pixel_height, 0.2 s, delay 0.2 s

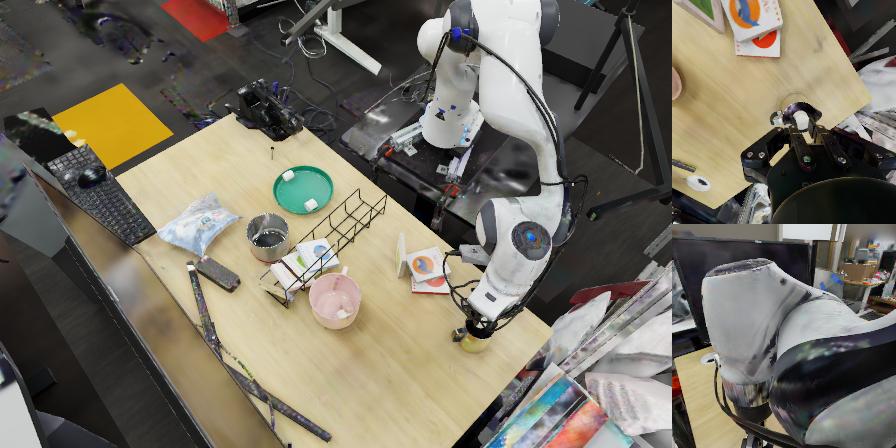R 339 1037 456, 0 100 1, 100 0 -2, 24. Camera 1150, 0 82 57, 100 0 0

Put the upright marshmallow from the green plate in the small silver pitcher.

R482323101500500500501
